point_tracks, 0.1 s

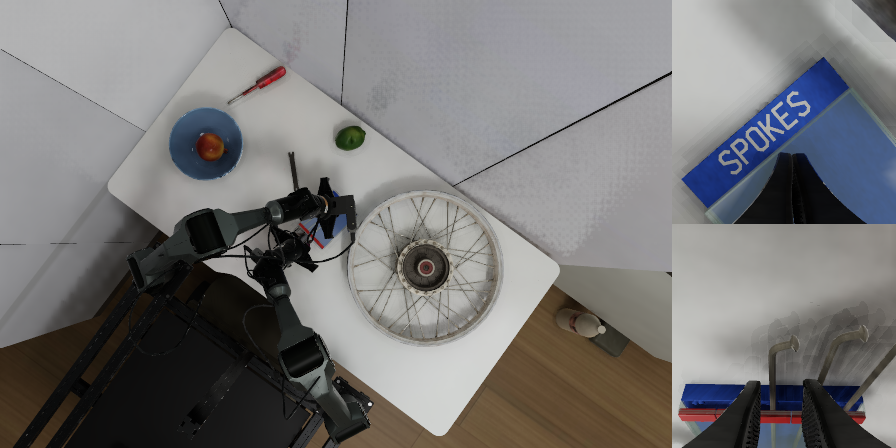R -91 47 1345, 32 -26 91, -71 -71 5, 19. L 1 -41 1345, 34 2 94, 7 100 -5, 0. Camera 1371, 0 -5 -100
0: (286.1, 254.0, 1.236)
1: (308.6, 245.5, 1.344)
2: (298.9, 235.7, 1.346)
10: (320.6, 207.2, 1.232)
11: (336.7, 213.1, 1.344)
12: (336.2, 206.0, 1.345)

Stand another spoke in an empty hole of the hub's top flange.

0: (287.1, 254.5, 1.242)
1: (309.4, 246.5, 1.350)
2: (299.8, 236.8, 1.353)
10: (320.3, 208.6, 1.245)
11: (335.0, 214.8, 1.359)
12: (334.6, 207.8, 1.360)
